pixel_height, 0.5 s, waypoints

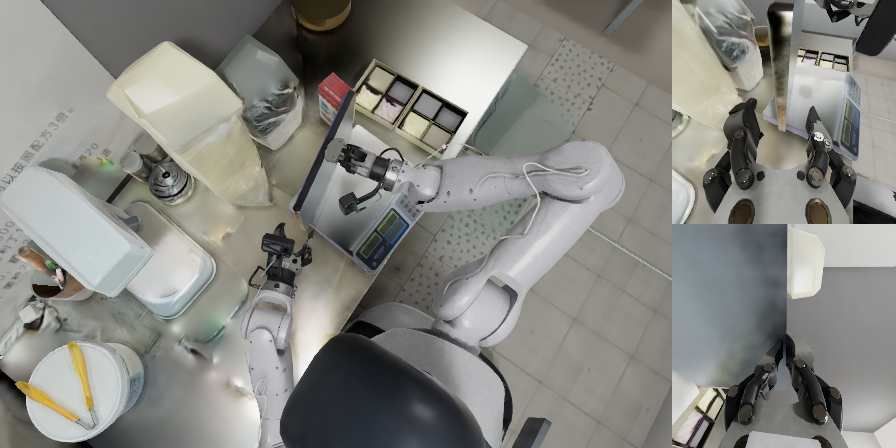R -20 879 374, -92 4 39, -3 -100 1, 3. L -96 971 201, 22 25 94, 97 -2 -23, 63. Camera 1214, 0 98 22, 100 0 0

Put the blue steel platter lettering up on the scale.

R328150335500500500497 L304209228501500503493
